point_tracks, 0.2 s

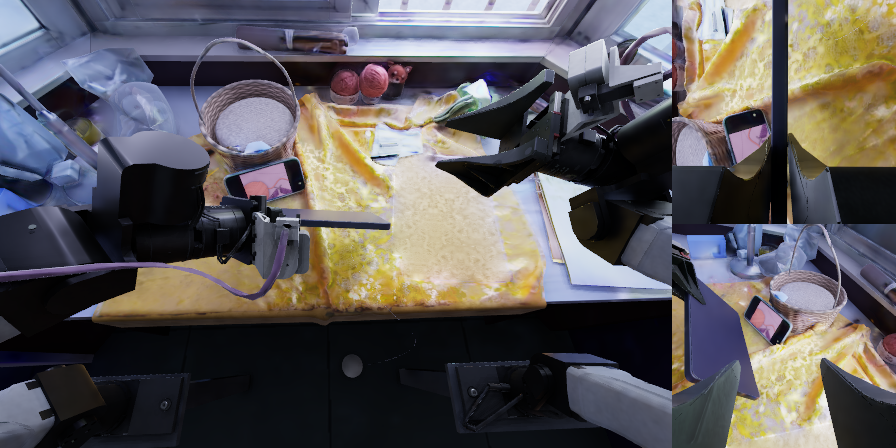R 156 -110 375, -95 -31 8, 32 -90 31, 66. L -85 -5 424, 69 -7 72, -5 99 15, 10. Camera 549, 2 -45 -89
0: (542.7, 168.6, 0.365)
1: (446.2, 168.9, 0.361)
2: (458.5, 117.1, 0.388)
10: (196.9, 226.8, 0.337)
11: (279.9, 230.5, 0.426)
12: (280.3, 210.7, 0.421)

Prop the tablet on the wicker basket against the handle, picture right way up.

0: (519.4, 175.2, 0.383)
1: (429.6, 183.0, 0.372)
2: (436.6, 130.6, 0.399)
10: (151.8, 184.8, 0.291)
11: (261.7, 194.3, 0.366)
12: (261.6, 178.8, 0.363)
